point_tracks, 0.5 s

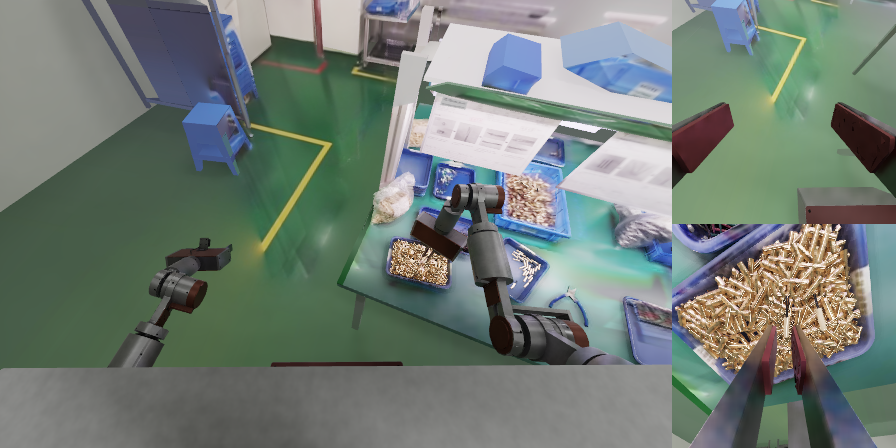R 308 105 934, 0 59 81, 75 53 -38, 12. L -404 83 940, 1 -19 98, 100 -2 -2, 84. Base. Camera 886, 0 -59 -81
0: (438.3, 235.6, 0.837)
1: (423.4, 252.5, 0.940)
2: (431.7, 258.0, 0.928)
10: (199.0, 259.6, 0.822)
11: (231.9, 248.1, 0.939)
12: (201.4, 248.7, 0.941)
base: (0.000, 0.000, 0.000)

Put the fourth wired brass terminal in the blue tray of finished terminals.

0: (437.7, 237.4, 0.846)
1: (423.1, 254.2, 0.949)
2: (431.0, 259.5, 0.937)
